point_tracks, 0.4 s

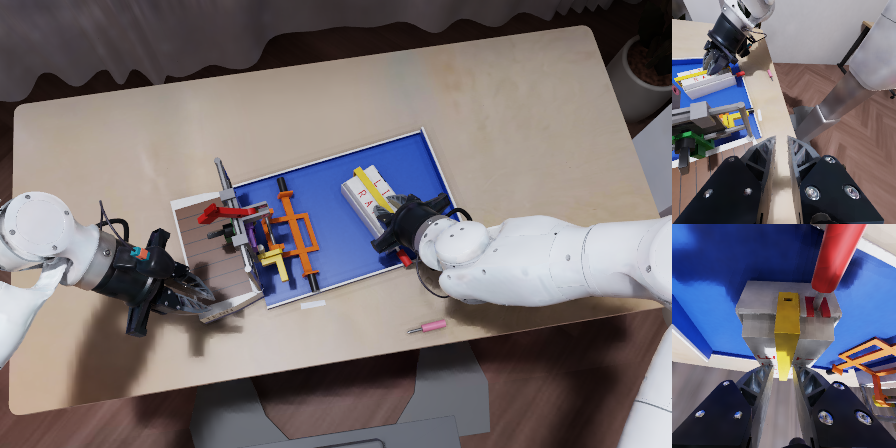R 85 -37 993, -37 -36 86, -83 55 -13, 21. L -191 113 806, 67 40 62, -8 87 -48, 10. Camera 999, 0 -32 -95
0: (418.3, 228.0, 0.891)
1: (394.0, 196.7, 0.996)
2: (374.9, 209.3, 0.991)
10: (125.7, 273.9, 0.732)
11: (199.6, 313.5, 0.799)
12: (203.8, 293.4, 0.813)

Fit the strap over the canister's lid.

0: (419.1, 229.1, 0.884)
1: (394.1, 198.1, 0.990)
2: (375.9, 210.3, 0.985)
10: (125.7, 273.9, 0.732)
11: (199.6, 313.6, 0.799)
12: (203.8, 293.4, 0.814)
